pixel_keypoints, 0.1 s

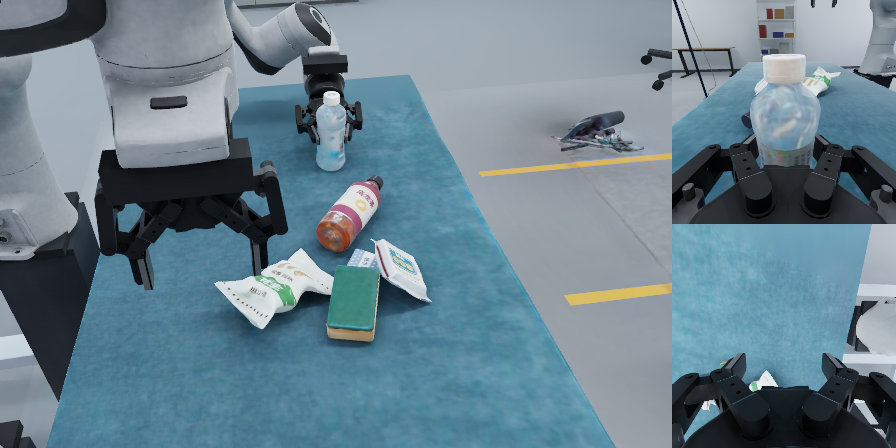R -116 41 497, -2 79 61, -98 12 -18, 85. L -9 -171 1130, 10 80 -59, -99 7 -7, 50. Camera 642, 0 -78 -62

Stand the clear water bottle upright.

L489313501485374502504373500
